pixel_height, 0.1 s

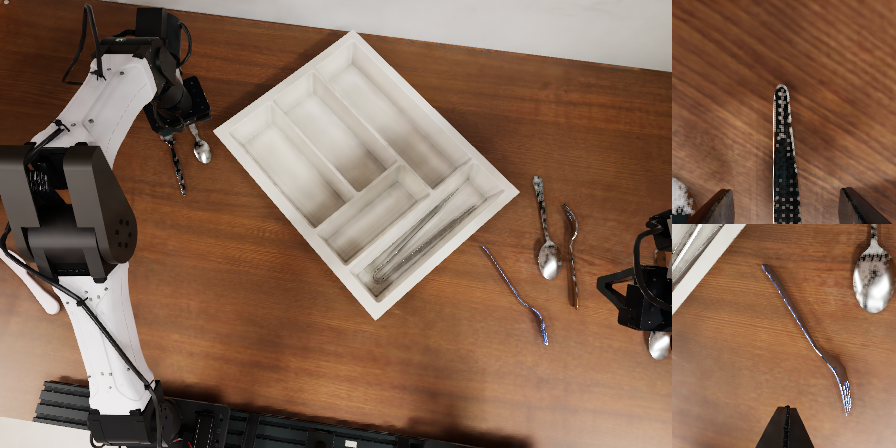R 344 543 70, -27 91 32, 96 29 -3, 0. L -273 726 401, -7 98 18, 91 -1 41, 43. Camera 747, 0 96 27, 100 0 0

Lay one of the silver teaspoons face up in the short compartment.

R607285204 L190125015497502500501
